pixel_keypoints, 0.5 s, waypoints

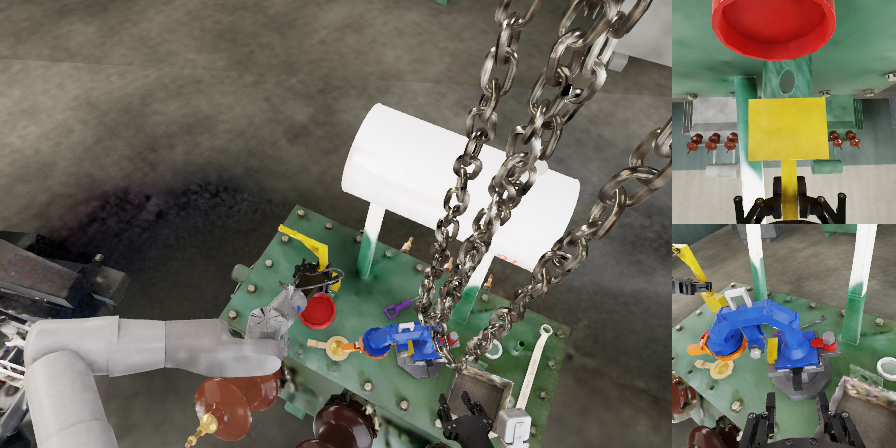R 223 333 894, -22 -54 81, 97 -3 24, 39. L -29 96 1065, 40 -39 83, -89 -39 24, 14. Camera 1107, 0 -52 -86

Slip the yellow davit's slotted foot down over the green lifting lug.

R649853500603768499634763501 L461607505483563503490568506
